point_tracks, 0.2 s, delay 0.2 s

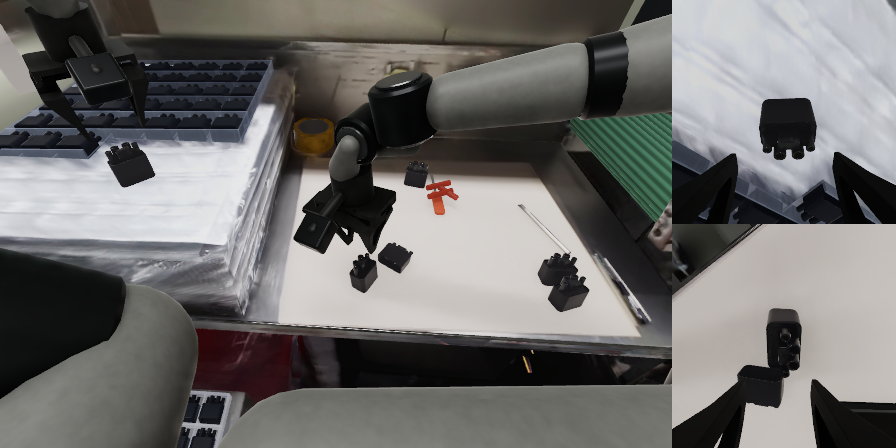R 39 28 523, 15 76 63, -80 -28 53, 40. L -295 -130 441, -3 71 71, -76 44 -47, 62. Base. Camera 486, 0 -70 -71
0: (351.4, 177.2, 0.447)
1: (377.1, 248.1, 0.507)
2: (344.9, 236.1, 0.539)
10: (64.9, 23.7, 0.356)
11: (79.1, 135.7, 0.422)
12: (146.1, 117.2, 0.460)
base: (0.000, 0.000, 0.000)

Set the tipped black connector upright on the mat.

0: (383.2, 168.7, 0.476)
1: (402.0, 249.3, 0.512)
2: (353.0, 231.4, 0.557)
10: (64.9, 23.4, 0.356)
11: (78.9, 135.5, 0.421)
12: (146.0, 117.0, 0.460)
